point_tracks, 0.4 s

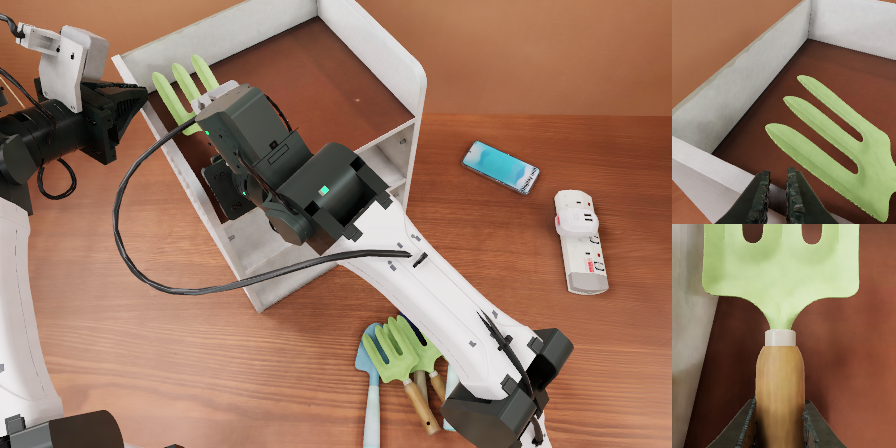R -125 -76 630, -44 -25 86, 81 -51 27, 21. L -242 -153 606, 51 -50 70, 84 46 -28, 7. Camera 861, -3 -48 -87
0: (266.9, 179.6, 0.527)
1: (221.4, 171.1, 0.625)
2: (249.8, 155.5, 0.636)
10: (43.1, 133.7, 0.522)
11: (142.9, 101.0, 0.603)
12: (126.5, 92.1, 0.610)

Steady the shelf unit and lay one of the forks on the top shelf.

0: (262.1, 183.5, 0.532)
1: (226.3, 170.8, 0.633)
2: (240.2, 163.3, 0.639)
10: (44.9, 134.7, 0.527)
11: (143.8, 103.3, 0.608)
12: (128.4, 95.1, 0.616)
